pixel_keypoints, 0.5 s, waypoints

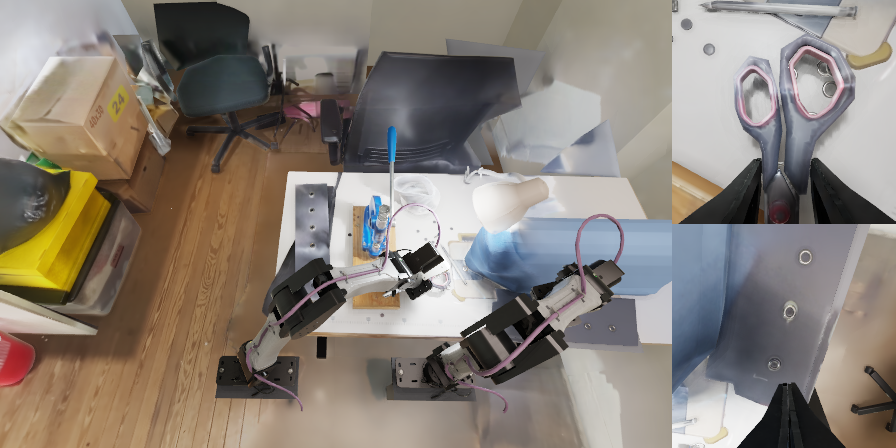R 525 223 865, 22 44 87, 19 85 -48, 0. L 235 161 978, 43 24 87, 45 78 -43, 32. Camera 984, -1 -48 -88

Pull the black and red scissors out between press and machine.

R700609470683617478689628479 L582549492587540513580535494
